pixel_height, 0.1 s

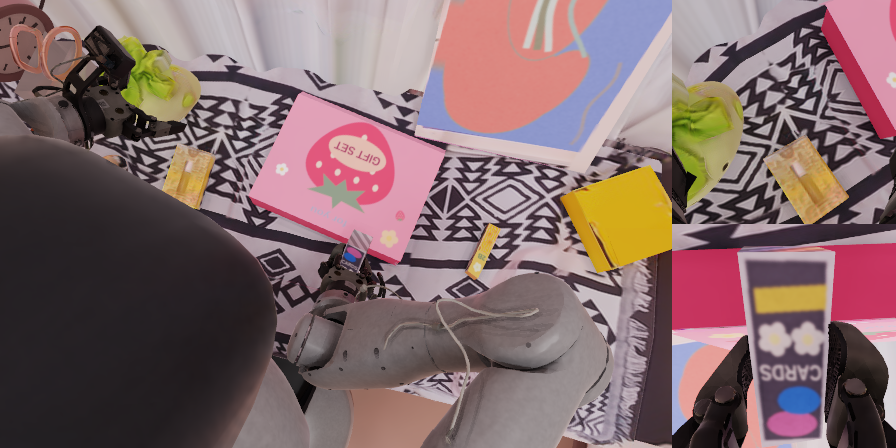R 39 923 132, 18 76 63, -94 -6 35, 41. L -277 758 372, 62 57 54, 67 -2 -74, 121. Camera 1009, 1 98 21, 100 -1 0

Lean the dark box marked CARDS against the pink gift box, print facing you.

R351261080503499498459
